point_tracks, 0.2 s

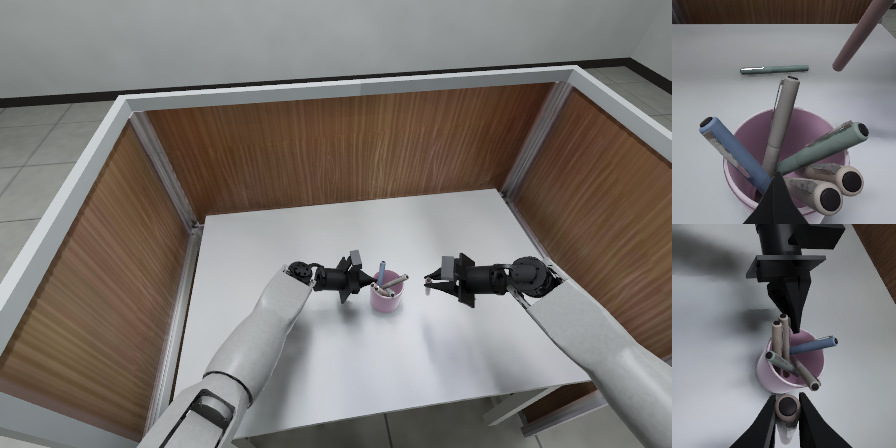R 214 132 759, -72 15 68, 16 -91 37, 14. L 99 154 894, 93 10 36, 17 75 -65, 0. Base. Camera 879, -1 -66 -75
0: (483.2, 279.9, 0.677)
1: (429.3, 289.2, 0.753)
2: (430.1, 274.6, 0.765)
10: (331.2, 279.3, 0.851)
11: (373.6, 284.4, 0.888)
12: (371.8, 278.1, 0.901)
base: (0.000, 0.000, 0.000)

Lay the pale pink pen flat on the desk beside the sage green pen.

0: (487.4, 281.4, 0.683)
1: (434.4, 286.3, 0.765)
2: (436.5, 274.7, 0.776)
10: (330.9, 279.8, 0.851)
11: (373.1, 285.1, 0.889)
12: (371.3, 278.8, 0.902)
base: (0.000, 0.000, -0.001)
